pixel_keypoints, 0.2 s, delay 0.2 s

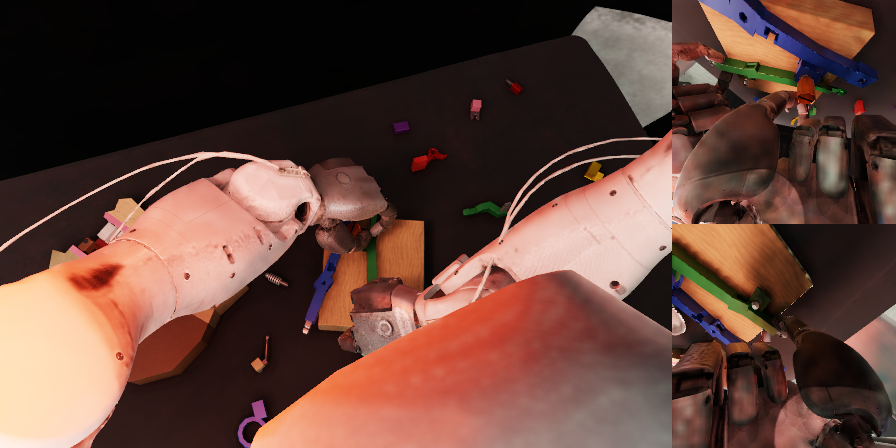R 52 148 746, -6 9 99, 99 14 4, 10, tips -46 -84 192, -46 -103 194, -28 -77 96, -8 -81 89, 9 -88 81. L 53 20 764, 26 44 86, 59 -78 22, 0, tips -42 93 184, -46 98 189, -29 79 95, -10 81 92, 9 87 82. Camera 801, 0 -37 -93

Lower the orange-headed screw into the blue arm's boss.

R551676499532660499545663498t499501500i500501500m500500500 L513456501543496506524536498t490483510i496511505
